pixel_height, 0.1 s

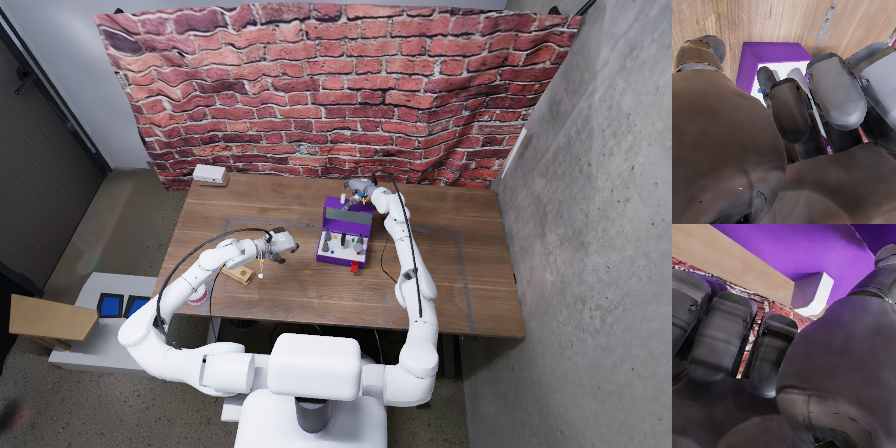R 68 1249 958, -26 97 2, -4 0 -100, 91, tips -74 -113 233, -71 -221 233, -28 -144 134, -8 -148 132, 10 -153 129. L -159 1267 710, -9 97 24, 62 -14 77, 33, tips -69 144 219, -67 186 219, -32 146 135, -10 144 129, 6 152 117. Camera 1440, 2 83 56, 100 -2 0

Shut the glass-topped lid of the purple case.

R347202183500500500503t500499500i500500500 L287256173500499500503t500501500m500500500r500500500
